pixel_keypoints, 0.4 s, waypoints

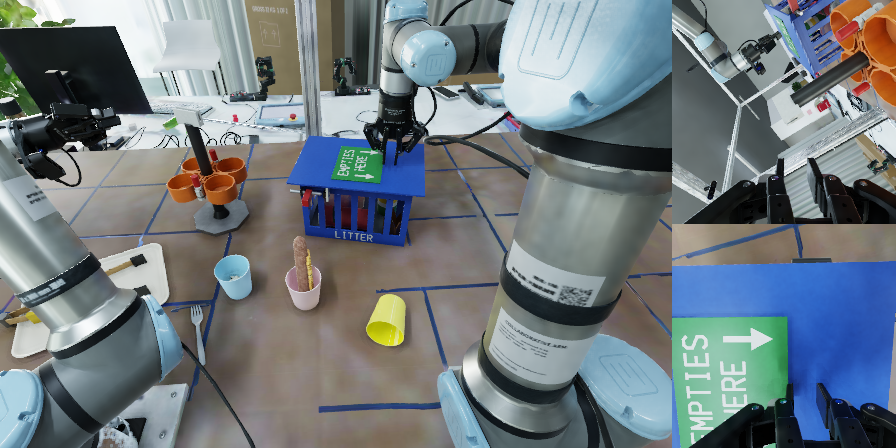R 130 -154 808, 2 73 68, 98 11 -15, 26. L -495 -235 740, 91 -32 27, -19 27 94, 22. Camera 651, -2 -73 -68

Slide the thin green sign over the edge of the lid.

R542337506531406504547407506 L217362500281349496275335504
